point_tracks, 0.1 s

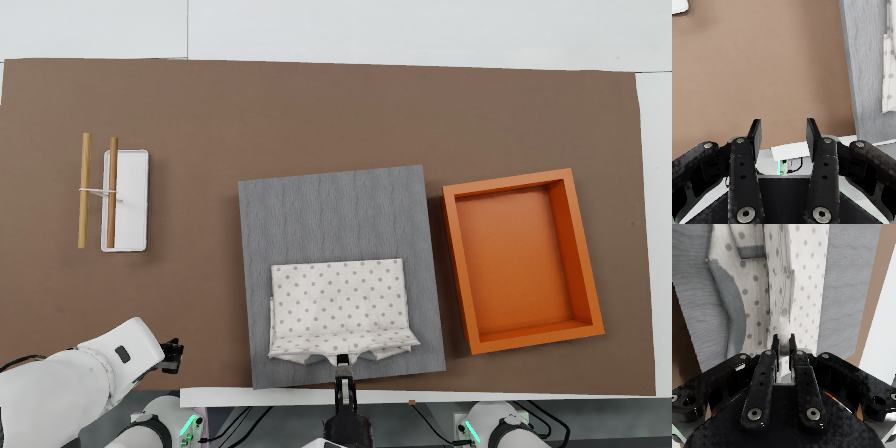R 13 253 661, -4 -52 85, -5 -85 -52, 12. L -302 205 626, -1 9 100, 99 17 0, 44. Camera 884, 1 -9 -100
0: (347.5, 429.6, 0.559)
1: (343.7, 369.1, 0.670)
2: (343.1, 357.6, 0.653)
10: (119.7, 364.4, 0.507)
11: (178.5, 346.8, 0.626)
12: (141.9, 340.6, 0.626)

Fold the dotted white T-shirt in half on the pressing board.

0: (348.1, 442.9, 0.577)
1: (343.0, 377.1, 0.681)
2: (342.6, 370.8, 0.670)
10: (119.8, 364.3, 0.507)
11: (178.5, 346.7, 0.626)
12: (142.0, 340.4, 0.627)
